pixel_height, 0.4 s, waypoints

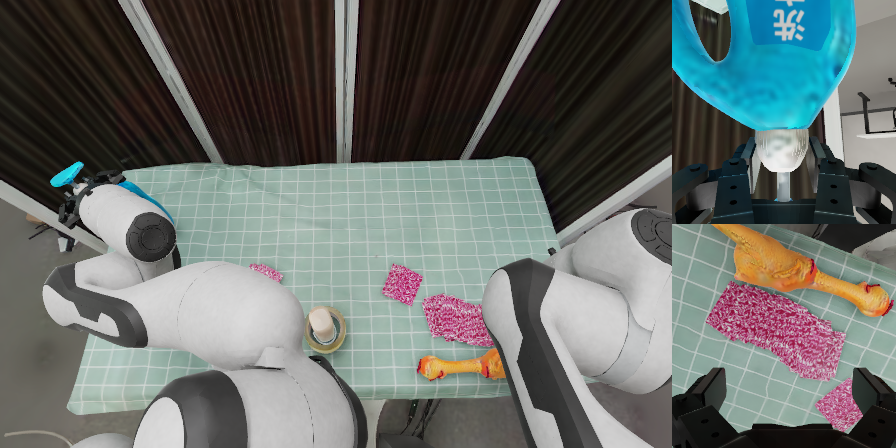R 313 649 135, 0 100 0, -93 0 -36, 85. L -521 609 366, -75 42 50, -56 -1 -83, 32. Camera 890, -2 90 43, 100 2 0

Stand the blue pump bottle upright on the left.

R519309240500499499501 L085193269500499499468
